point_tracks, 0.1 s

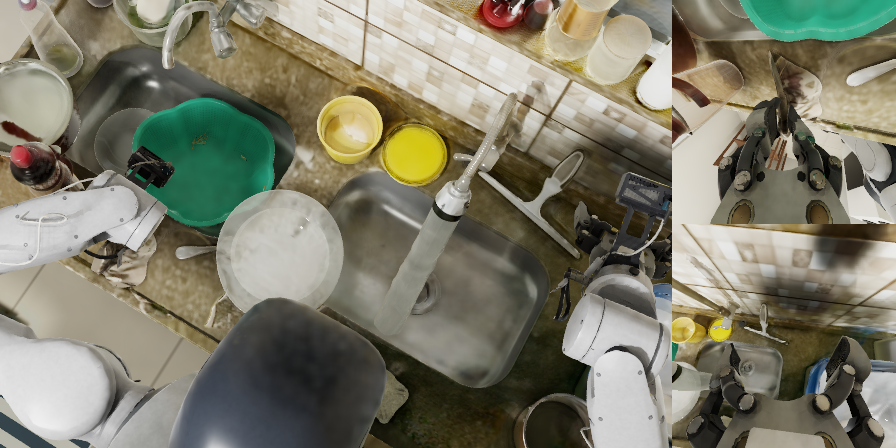R 392 -5 1132, 31 -56 77, 93 36 -11, 121. L -356 9 1389, -26 11 96, 81 56 15, 9. Camera 1416, 0 -28 -96
0: (621.4, 274.4, 1.039)
1: (575.6, 202.3, 1.140)
2: (675.9, 239.3, 1.124)
10: (122.7, 221.3, 1.274)
11: (129.2, 234.3, 1.392)
12: (114.4, 224.5, 1.387)

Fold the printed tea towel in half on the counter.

10: (123.8, 222.7, 1.276)
11: (127.7, 234.3, 1.392)
12: (117.5, 227.4, 1.389)
